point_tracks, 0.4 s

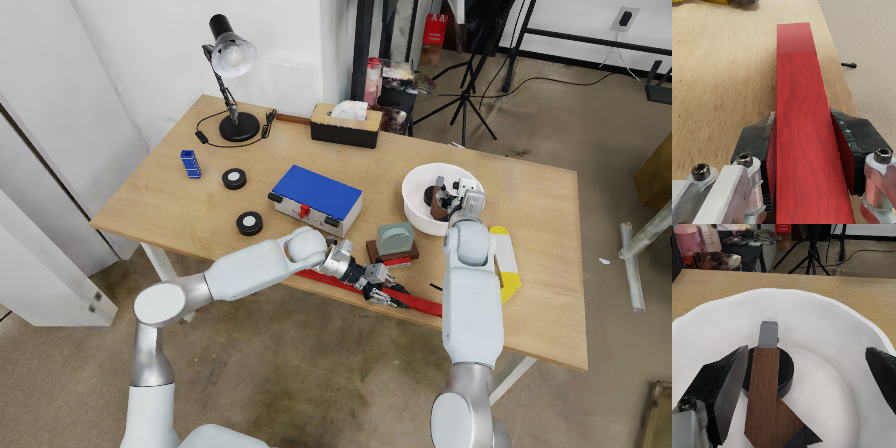R 329 -95 1088, 19 -46 87, 98 16 -13, 71. L 183 199 1034, 87 48 15, -32 76 -57, 28. Camera 952, 0 -61 -79
0: (461.4, 207.9, 0.984)
1: (440.6, 186.5, 1.094)
2: (474.9, 191.5, 1.082)
10: (367.4, 280.0, 1.016)
11: (405.2, 309.5, 1.020)
12: (409.2, 293.3, 1.048)

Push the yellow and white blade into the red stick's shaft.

0: (476.7, 222.5, 0.960)
1: (452.2, 199.6, 1.070)
2: (487.5, 203.9, 1.060)
10: (367.4, 280.1, 1.017)
11: (406.4, 304.7, 1.028)
12: (408.1, 297.9, 1.040)
